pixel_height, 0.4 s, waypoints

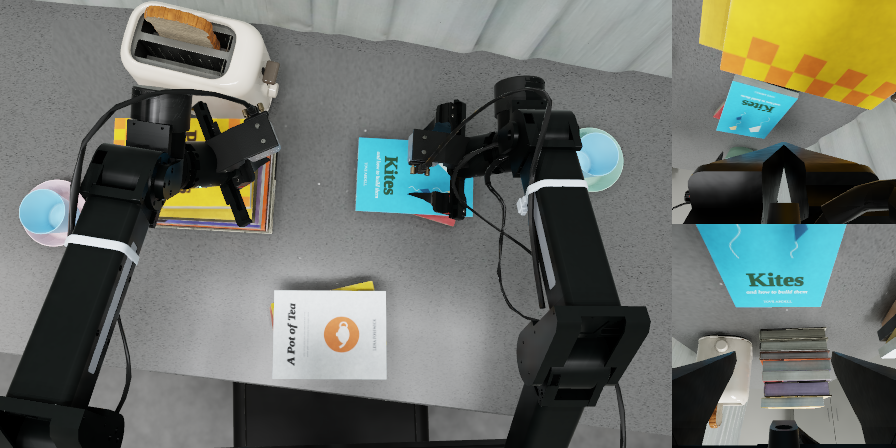R 141 809 171, -64 77 2, -7 -3 -100, 83. L -92 738 162, 58 79 21, -37 2 93, 0. Camera 961, 2 99 10, 100 -2 0

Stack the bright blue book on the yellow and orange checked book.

R484176090498498495501 L333169105497498508500
